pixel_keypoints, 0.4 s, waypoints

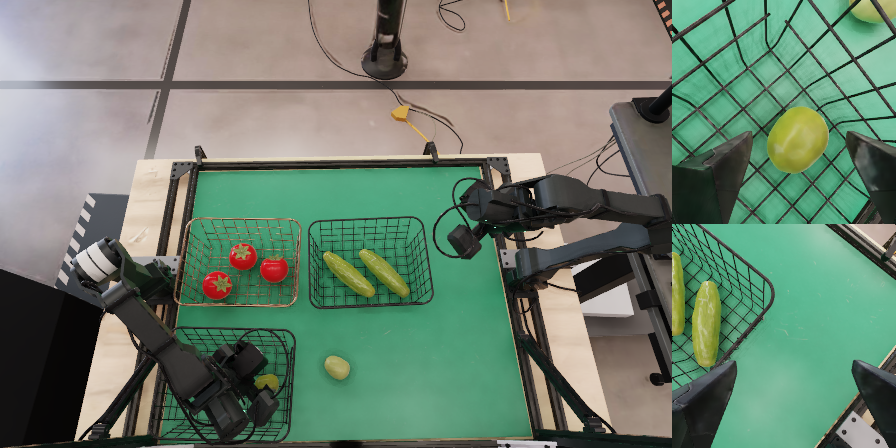R 285 -2 894, -30 7 95, 73 -62 27, 79. L -166 354 916, 43 30 85, 69 49 -53, 65. Camera 1033, -1 -43 -90

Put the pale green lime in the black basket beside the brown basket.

R667492500613522499644477501 L391722417436748428419701427
